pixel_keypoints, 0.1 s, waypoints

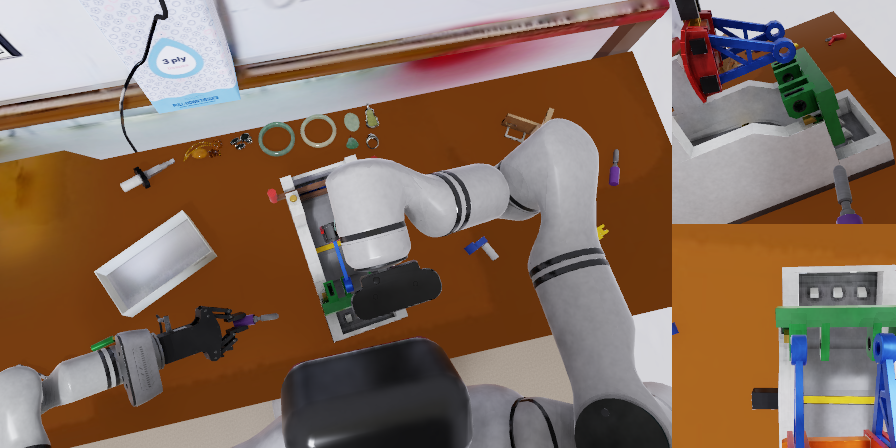R 25 0 762, -1 0 100, -94 33 -1, 20. L -164 164 871, 79 -20 57, 18 98 11, 16. Camera 975, 0 -25 -97

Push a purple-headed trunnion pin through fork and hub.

R508503530511499526498507526 L338676499409649497406631499
